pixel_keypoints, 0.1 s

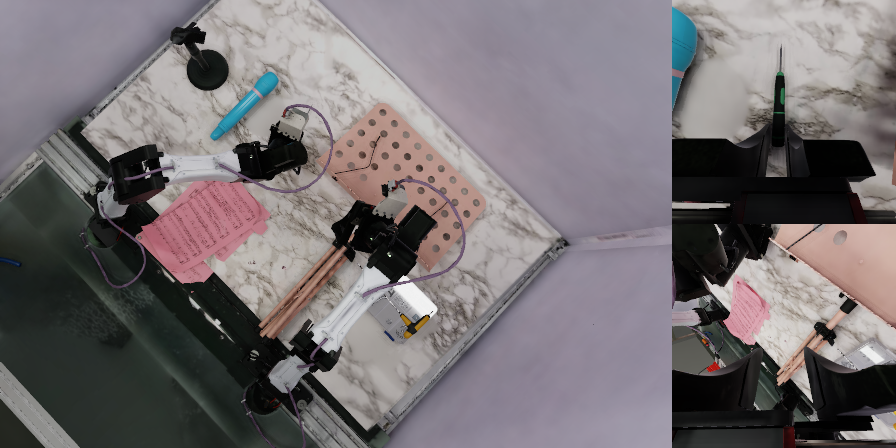R 29 9 1195, -42 -45 78, 81 20 55, 57. L -117 -222 1412, 32 -62 72, 90 44 -3, 17. Camera 1408, -1 -8 -100

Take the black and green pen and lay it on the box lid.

R538545500498501498527510502 L437412490459379491452374491
